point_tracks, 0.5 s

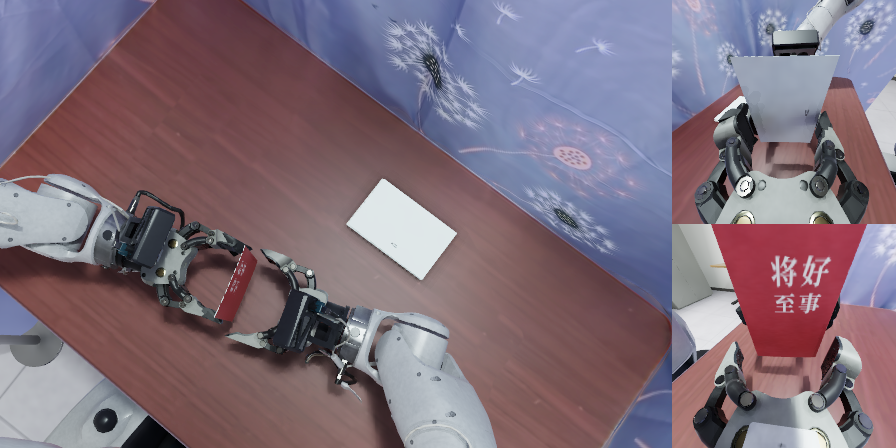R -126 91 838, -94 -34 6, 35 -92 18, 114. L -132 78 801, 94 34 -6, -35 92 -18, 84. Camera 956, 1 -19 -98
0: (325.8, 322.6, 0.831)
1: (223.4, 338.8, 0.826)
2: (260.6, 245.2, 0.850)
10: (147.3, 252.6, 0.807)
11: (217.7, 323.1, 0.791)
12: (248.2, 247.6, 0.810)

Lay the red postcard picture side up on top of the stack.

0: (325.6, 322.5, 0.831)
1: (228.5, 325.1, 0.829)
2: (255.5, 257.7, 0.847)
10: (147.2, 253.5, 0.807)
11: (218.5, 321.6, 0.791)
12: (247.2, 251.1, 0.809)
